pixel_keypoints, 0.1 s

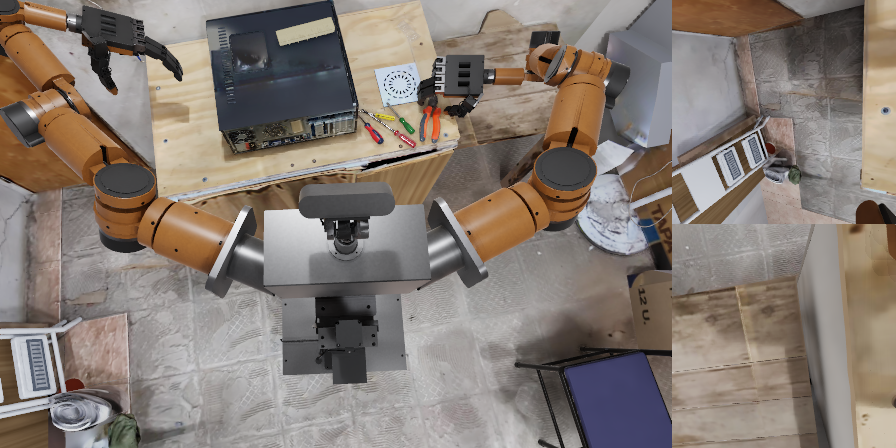R 354 -415 1408, -2 26 96, 77 62 -15, 77, tips -96 -69 154, -122 -147 153, -99 -168 151, -38 -91 41, -19 -109 35. L -592 -411 1176, -26 72 65, 52 -46 72, 151, tips -94 47 167, -181 206 117, -157 230 115, -36 90 44, -18 109 35. Camera 1280, -1 -27 -96

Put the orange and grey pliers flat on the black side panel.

R611294508592313507611335508t499500500i500500500m500500500r500500500l500500501 L293225500321279500269297500t501500500i500500501m500500501r500500500l500500499
